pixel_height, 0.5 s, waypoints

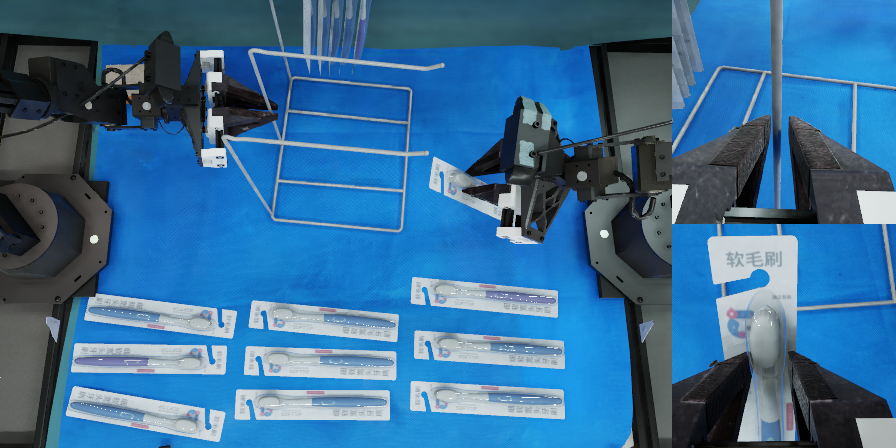R 183 612 205, -63 76 17, 18 -8 98, 19. L -84 633 316, 98 17 7, 7 2 -100, 9. Camera 768, 1 97 24, 100 -1 0

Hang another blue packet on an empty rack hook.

R487109227506492580486 L270111135500500500491
